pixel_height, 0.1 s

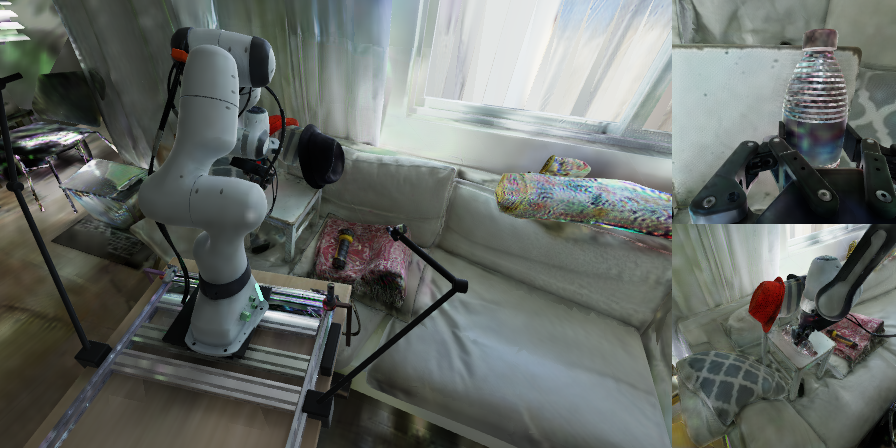R -315 791 1164, -15 98 16, -92 -20 34, 58. Camera 1135, 0 65 76, 100 0 0

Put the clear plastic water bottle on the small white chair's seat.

R260187327502500499460
